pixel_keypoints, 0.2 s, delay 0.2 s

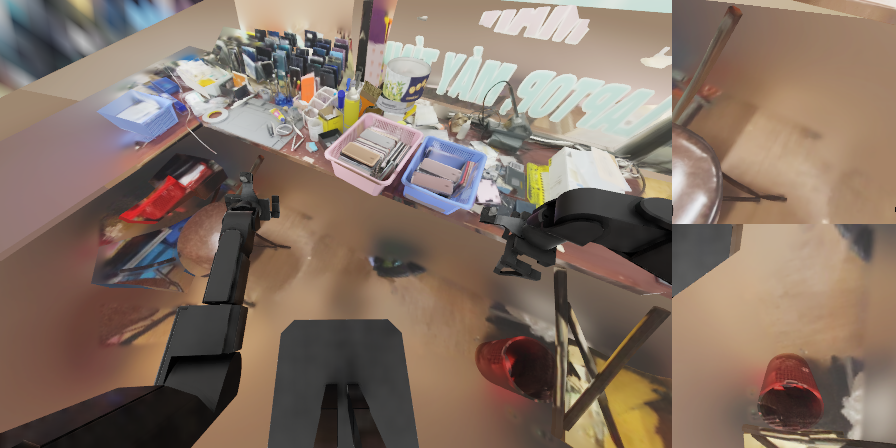R 392 68 461, 1 50 86, 54 -73 42, 99. L -247 -80 633, -9 -46 88, 99 2 12, 99. Base. Camera 639, 0 -50 -87

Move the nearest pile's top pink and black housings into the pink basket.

R715507500662576500671515500 L412486500 B519494511
